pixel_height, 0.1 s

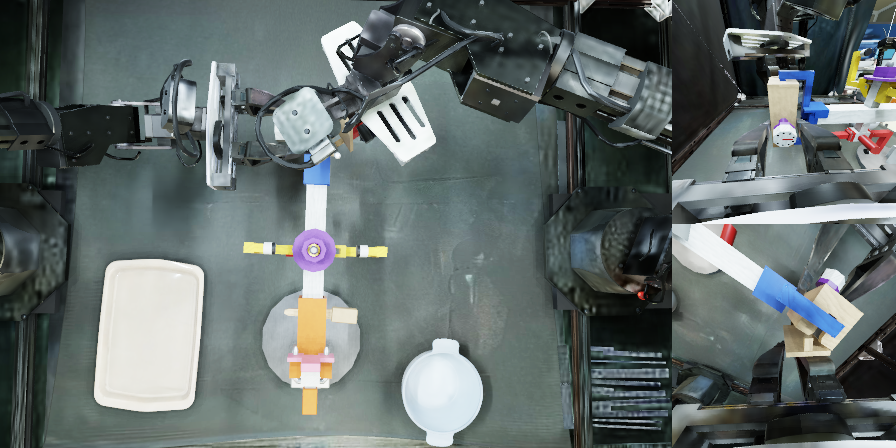R 57 524 153, -11 99 -12, -54 5 84, 7. L -16 536 152, 100 -5 -3, -4 -1 -100, 37. Camera 699, 5 100 7, 100 -5 0

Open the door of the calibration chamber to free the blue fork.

R363122177498477501493 L302131164500500500463
